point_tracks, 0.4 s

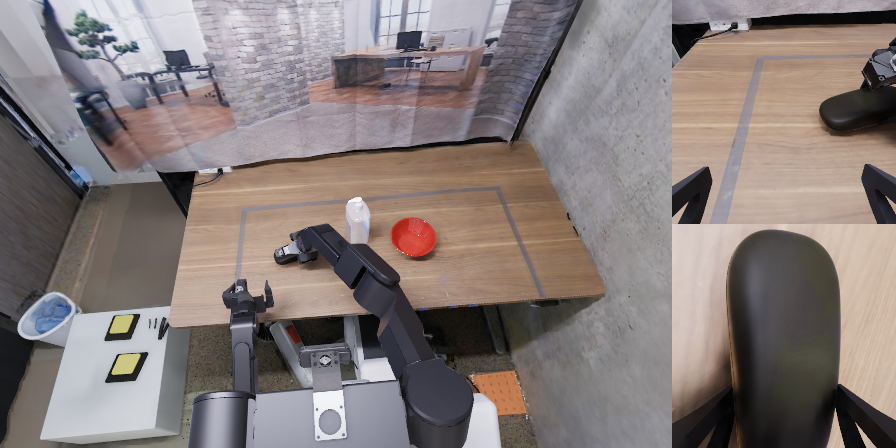R -130 94 1367, -29 26 92, -34 -93 16, 66. L -271 194 1204, -8 -58 81, 100 -8 4, 99. Camera 1224, -2 -55 -83
0: (307.2, 242.8, 1.256)
1: (303.8, 261.2, 1.360)
2: (296.2, 238.9, 1.374)
10: (246.3, 314.2, 1.107)
11: (269.4, 283.6, 1.207)
12: (231.7, 286.8, 1.202)

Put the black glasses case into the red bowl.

0: (322.4, 243.3, 1.175)
1: (313.2, 254.4, 1.284)
2: (311.5, 241.2, 1.290)
10: (245.8, 313.7, 1.105)
11: (269.0, 283.0, 1.205)
12: (231.3, 286.3, 1.201)
